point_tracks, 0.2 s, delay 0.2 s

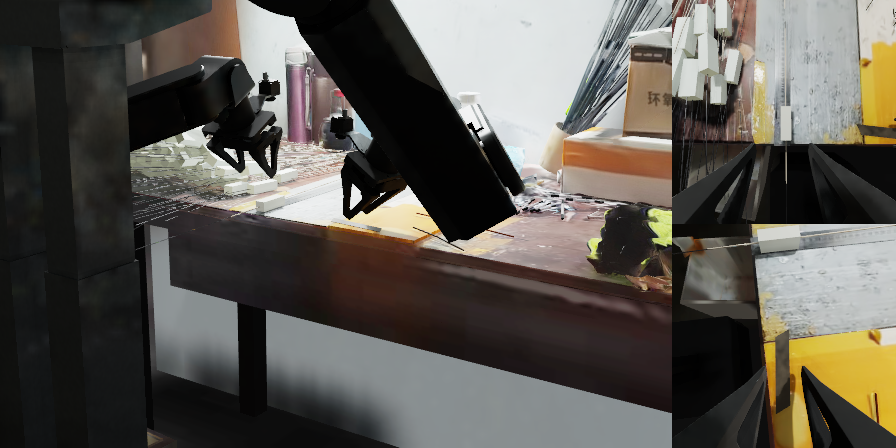R 33 -23 1428, -39 75 54, 65 -20 73, 38. L -126 -89 1503, 25 74 62, 83 16 -53, 59. Camera 384, 1 -97 -26
0: (391.8, 145.0, 1.363)
1: (345.7, 212.1, 1.406)
2: (370.5, 204.9, 1.449)
10: (231.1, 104.7, 1.429)
11: (275.8, 170.5, 1.482)
12: (236.2, 164.2, 1.524)

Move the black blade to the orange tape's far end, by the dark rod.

0: (390.4, 152.9, 1.366)
1: (345.0, 220.0, 1.410)
2: (369.6, 212.5, 1.453)
10: (231.1, 104.6, 1.429)
11: (275.9, 170.4, 1.482)
12: (236.1, 164.2, 1.524)
